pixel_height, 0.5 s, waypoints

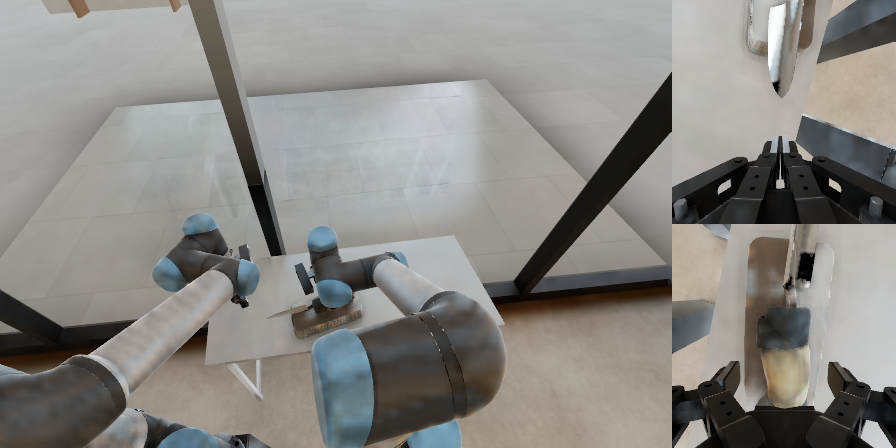R -53 886 485, 0 100 0, -40 0 92, 78. L -302 829 436, 19 95 -23, 37 -29 -88, 1. Camera 1021, -2 75 66, 100 3 0

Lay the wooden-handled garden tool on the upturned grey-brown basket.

R327289173500500500501 L243302192500500500499
